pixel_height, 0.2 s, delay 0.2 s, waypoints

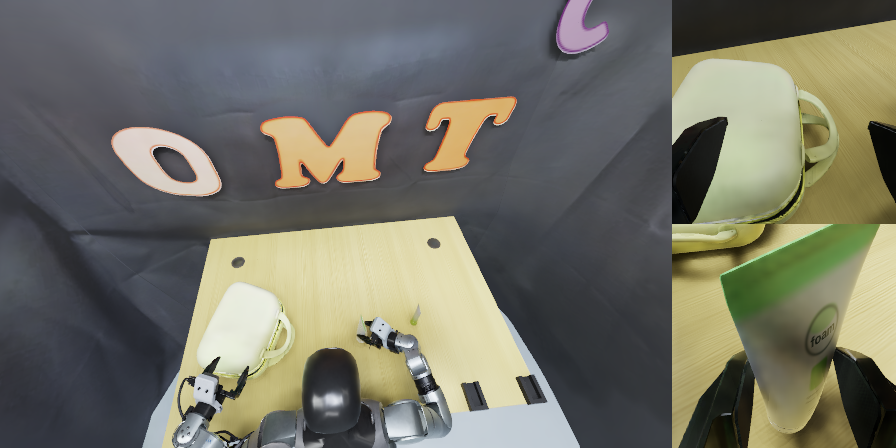R 59 983 347, -80 41 44, 48 1 87, 41. L -308 824 199, 27 27 93, 96 2 -28, 82. Camera 1094, -3 77 64, 100 3 0

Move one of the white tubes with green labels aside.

R375323106499515500459
